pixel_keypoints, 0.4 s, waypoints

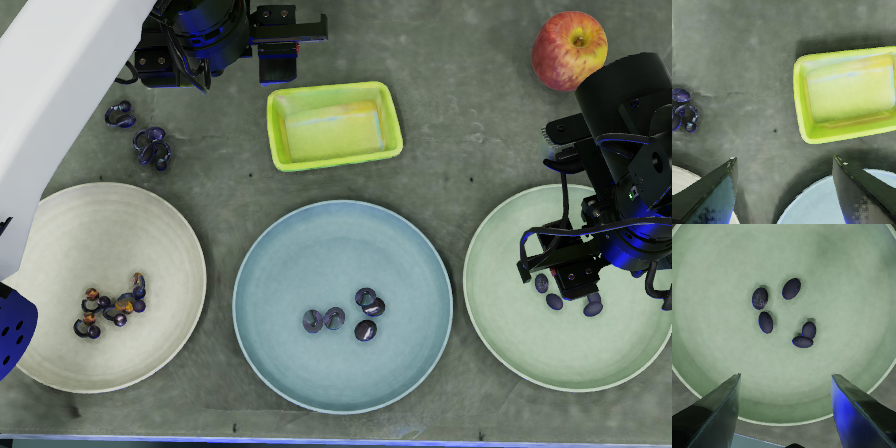R 217 37 793, -1 34 94, 95 -28 11, 45. L -85 -121 793, 7 21 98, 100 -4 -6, 47. Camera 866, 1 -34 -94

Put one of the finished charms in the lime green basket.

R806491500728583500795551500 L344217539408309533337312531
